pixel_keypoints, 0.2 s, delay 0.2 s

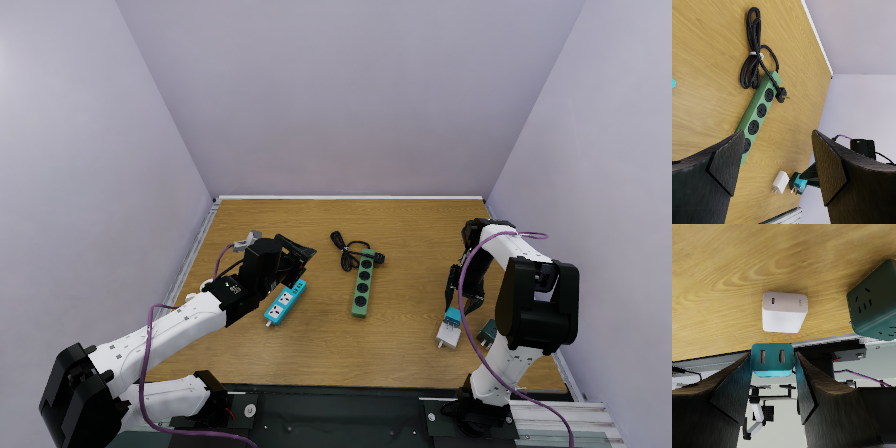R 325 233 777, -10 81 58, 90 33 -30, 40. L -81 95 763, 30 -32 90, 47 -77 -43, 64. Camera 828, -3 -67 -74

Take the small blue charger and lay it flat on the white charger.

R636586492611630480629641485 L449587501476539503463568498
